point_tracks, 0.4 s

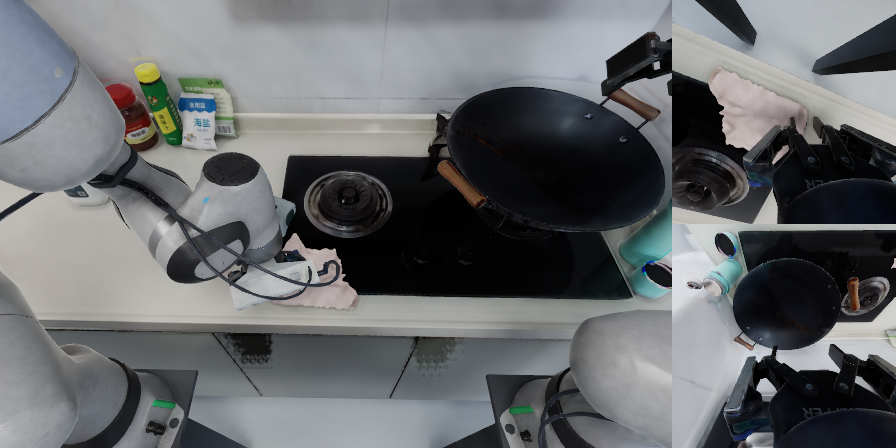R 416 -186 510, 1 13 99, -100 0 1, 88. L -128 131 742, 1 59 81, -93 31 -21, 37. Camera 692, -1 -59 -80
0: (726.4, 34.7, 0.391)
1: (675.1, 90.0, 0.509)
2: (596.8, 90.3, 0.510)
10: (262.0, 258.3, 0.645)
11: (258.7, 293.9, 0.736)
12: (286.1, 284.2, 0.748)

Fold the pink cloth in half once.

10: (261.0, 258.2, 0.645)
11: (266.7, 290.5, 0.740)
12: (276.3, 287.1, 0.744)
